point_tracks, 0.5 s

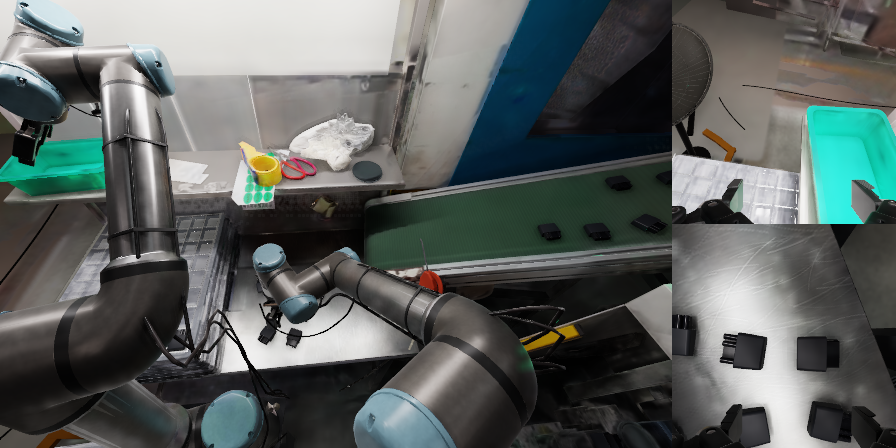R -168 286 870, -3 67 74, -29 70 -65, 87. L -655 -163 590, -67 51 54, -19 -82 54, 88. Camera 949, 3 -68 -74
0: (279.2, 295.0, 0.781)
1: (290.5, 298.2, 0.905)
2: (276.6, 328.8, 0.835)
10: (40.8, 108.7, 0.526)
11: (45.5, 133.3, 0.619)
12: (25.5, 166.6, 0.562)

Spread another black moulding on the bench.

0: (260.8, 252.2, 0.776)
1: (274.8, 261.4, 0.899)
2: (259.4, 289.1, 0.829)
10: (41.0, 108.9, 0.526)
11: (45.5, 133.4, 0.619)
12: (25.6, 166.6, 0.562)
